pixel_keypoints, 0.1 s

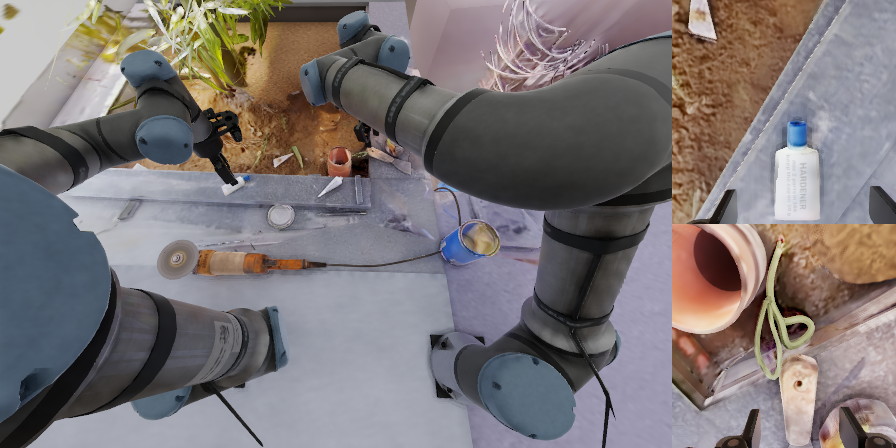R 124 -290 738, 28 49 82, 52 -80 30, 56. L -324 -154 663, 2 38 93, 51 80 -33, 87. Camera 648, -2 -37 -93

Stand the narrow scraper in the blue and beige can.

R531324507531386502542360508 L373384500400442502389409498
